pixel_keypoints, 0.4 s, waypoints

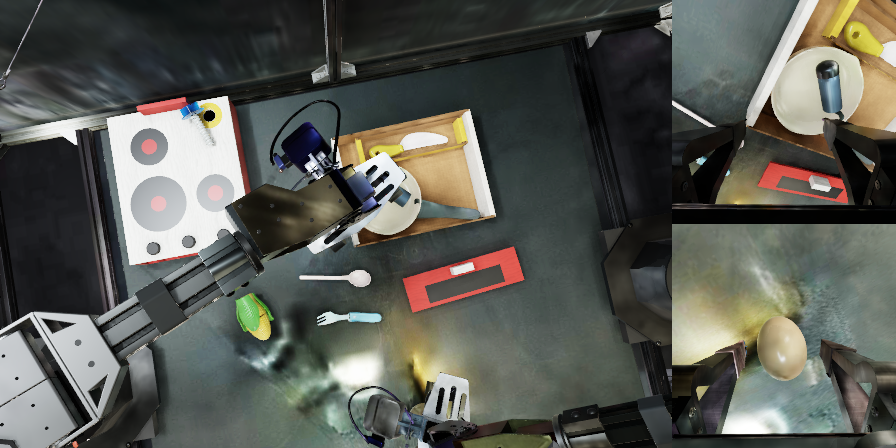R 149 308 718, -4 23 97, -25 94 -23, 59. L 37 -18 660, 14 4 99, 75 -65 -8, 63. Camera 767, 0 -7 -100

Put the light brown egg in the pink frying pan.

R612810517595752513586822515 L508554505527500506476545500
